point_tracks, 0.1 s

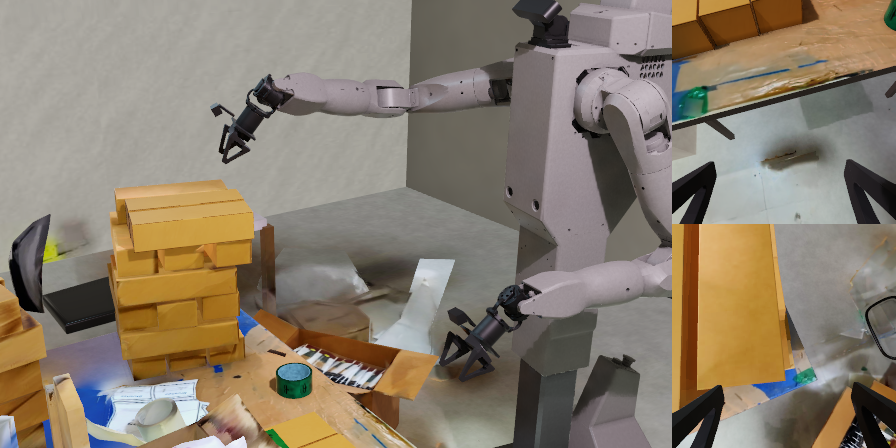R -301 -188 2164, -60 78 15, -21 -34 92, 89. L 268 330 1821, -70 71 -11, -34 -20 92, 89. Base. Head -8 46. Camera 1060, 0 -94 -34
0: (250.7, 118.8, 2.147)
1: (226.4, 159.7, 2.114)
2: (223.0, 149.4, 2.214)
10: (489.5, 330.7, 1.834)
11: (442.7, 360.3, 1.872)
12: (465.4, 377.7, 1.771)
base: (0.000, 0.000, 0.000)
head: (-0.139, 0.801)

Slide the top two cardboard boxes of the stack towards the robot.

0: (250.8, 118.8, 2.147)
1: (226.4, 159.7, 2.114)
2: (223.0, 149.4, 2.214)
10: (489.4, 330.7, 1.834)
11: (442.7, 360.4, 1.872)
12: (465.4, 377.7, 1.771)
base: (0.009, 0.004, 0.005)
